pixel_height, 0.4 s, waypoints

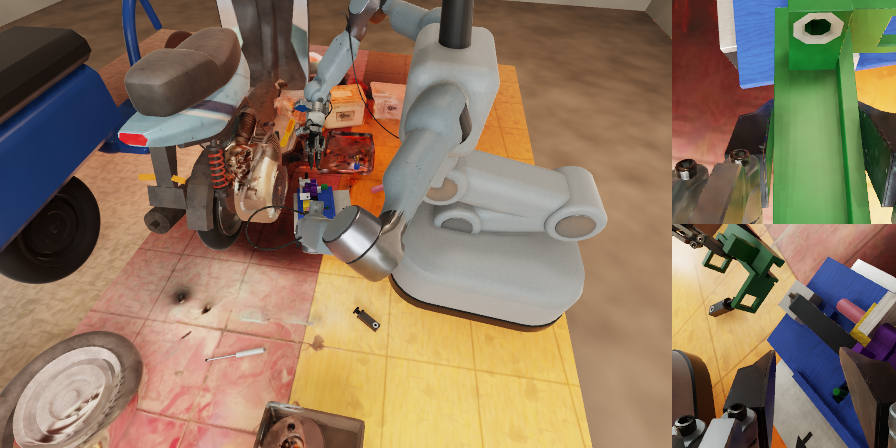R -84 846 1012, -2 56 -82, -68 60 42, 34. L -81 933 745, -8 80 60, 99 12 -2, 36. Camera 1126, 0 76 65, 100 0 0

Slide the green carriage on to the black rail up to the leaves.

R314166278498502499501 L317232170517488487464
